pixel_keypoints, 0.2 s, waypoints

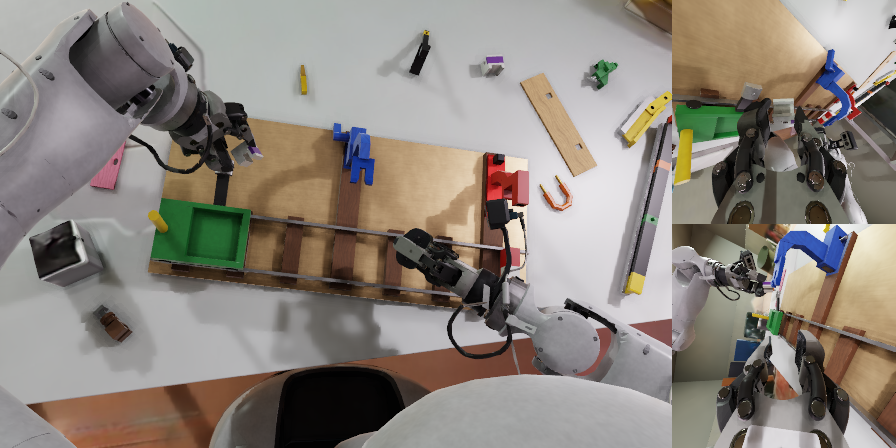R 95 27 784, -83 -51 24, 28 0 96, 33. L -138 -110 779, 35 22 91, 83 -52 -20, 30. Camera 868, 14 -23 -96

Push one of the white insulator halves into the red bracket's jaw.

R633593501552535503562529508 L387383521446409515436421510
